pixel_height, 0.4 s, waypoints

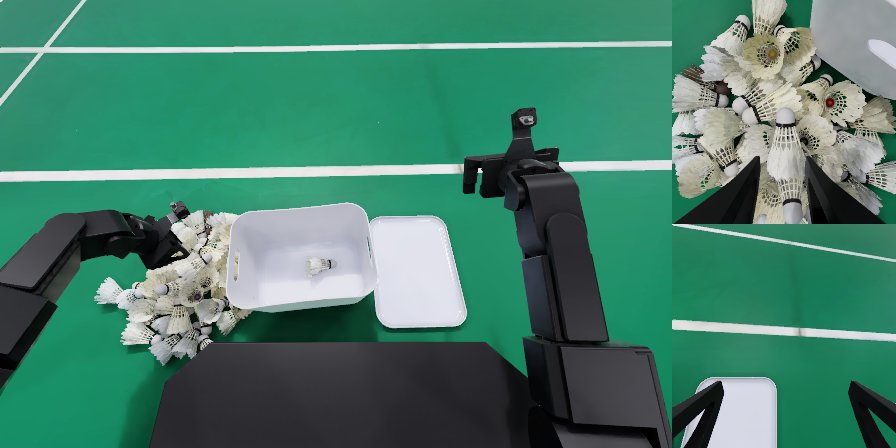R 304 428 383, 11 54 83, 98 -17 -1, 99. L -357 629 296, 25 94 24, 66 2 -75, 35. Base. Camera 798, 0 86 50, 100 0 0

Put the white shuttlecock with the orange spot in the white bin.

R496163369500500500500 L206255089499499498501
